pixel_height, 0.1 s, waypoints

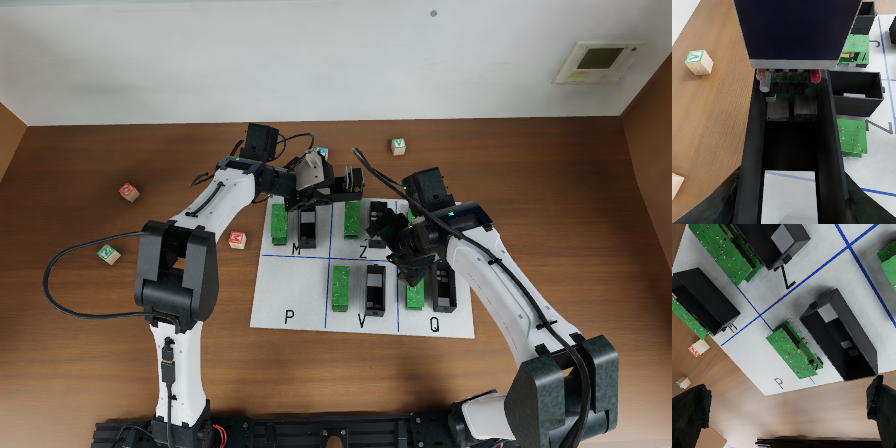R 95 748 314, -41 89 18, 63 42 -65, 94. L -20 789 478, 78 59 19, 14 12 -98, 41. Camera 899, 0 89 45, 100 0 0

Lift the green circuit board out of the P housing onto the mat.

R392227194468514554501 L341209152514510500485
